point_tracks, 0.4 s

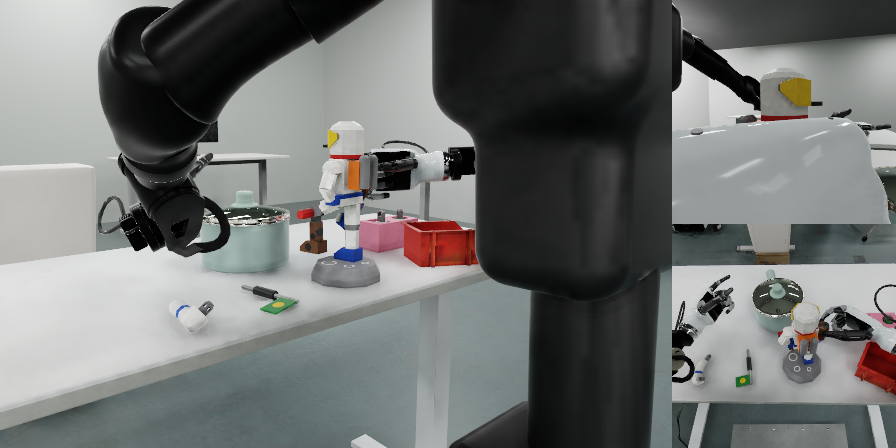R 44 -97 907, -59 -20 -79, -78 -10 61, 25, tips -67 133 179, -67 174 195, -65 125 142, -84 131 131, -103 137 119. L -242 -92 866, 24 -72 65, -78 26 57, 94, tips 35 86 192, 34 208 201, 45 124 155, 66 127 146, 87 134 139. Camera 254, 0 -98 -18
0: (396.3, 185.5, 1.001)
1: (372.5, 167.9, 0.893)
2: (351.2, 166.9, 0.921)
3: (-0.067, 0.133, 0.179)
4: (-0.067, 0.174, 0.195)
5: (-0.065, 0.125, 0.142)
6: (-0.084, 0.131, 0.131)
7: (-0.103, 0.137, 0.119)
10: (155.1, 220.5, 0.788)
11: (168.0, 178.8, 0.898)
12: (210.9, 156.4, 0.833)
13: (0.035, 0.086, 0.192)
14: (0.034, 0.208, 0.201)
15: (0.045, 0.124, 0.155)
16: (0.066, 0.127, 0.146)
17: (0.087, 0.134, 0.139)

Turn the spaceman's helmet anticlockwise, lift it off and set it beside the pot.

0: (414.6, 187.2, 0.971)
1: (370.2, 167.8, 0.892)
2: (363.0, 167.1, 0.908)
3: (-0.067, 0.132, 0.180)
